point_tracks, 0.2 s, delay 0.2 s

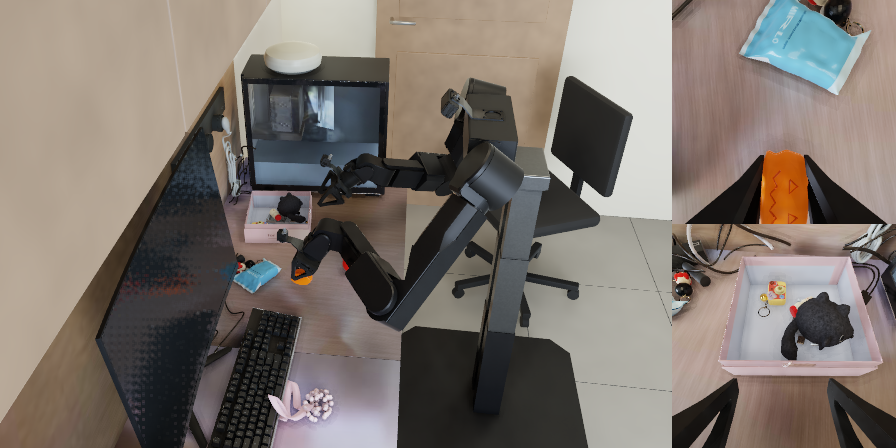R -43 -83 2067, -78 52 35, 0 -56 83, 70. L -108 134 1853, -48 65 59, 23 -55 80, 30. Camera 1217, 0 -83 -56
0: (352.9, 175.5, 2.025)
1: (321.6, 204.7, 2.029)
2: (322.2, 189.3, 2.104)
10: (316.9, 245.3, 1.782)
11: (299.1, 267.6, 1.873)
12: (294.1, 278.7, 1.833)

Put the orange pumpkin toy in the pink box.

0: (363.3, 174.1, 2.028)
1: (331.2, 202.4, 2.031)
2: (331.3, 186.6, 2.106)
10: (316.9, 245.3, 1.782)
11: (297.7, 270.8, 1.861)
12: (295.7, 275.3, 1.845)
